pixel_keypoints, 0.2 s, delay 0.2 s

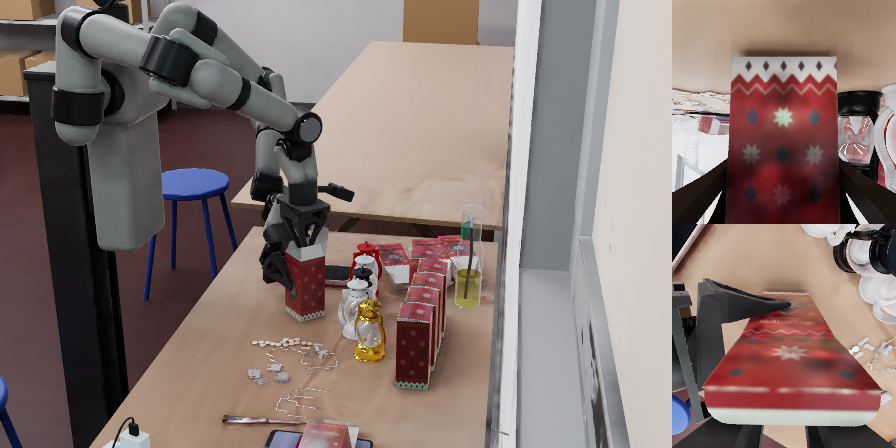R -63 39 1787, 1 93 37, 56 30 -77, 24. L -68 116 1824, 44 76 -48, 85 -17 50, 58. Camera 850, 0 -93 -37

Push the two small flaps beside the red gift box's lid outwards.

R468446502460523508479540495 L443518500482580499451592501
